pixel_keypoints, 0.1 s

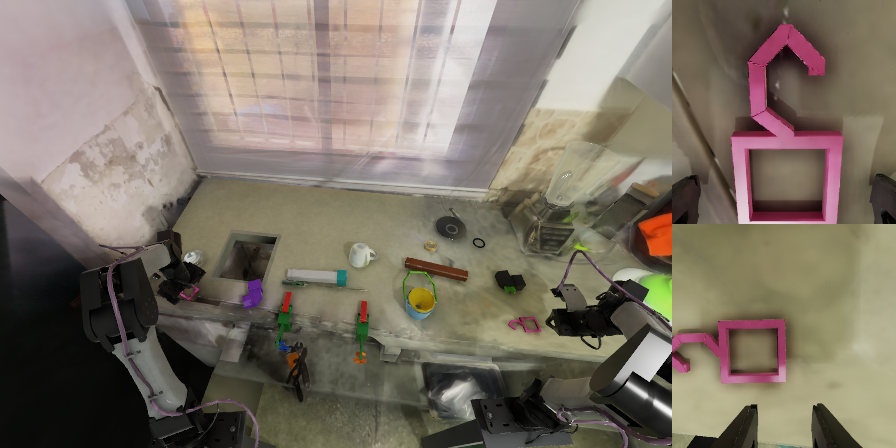R 610 275 810, 0 34 94, 100 0 0, 24. L -480 215 942, -14 58 80, 47 -67 57, 75. Camera 875, 0 -64 -77

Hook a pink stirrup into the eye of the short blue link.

R753645500708647500726647500 L342574500363584497342615503
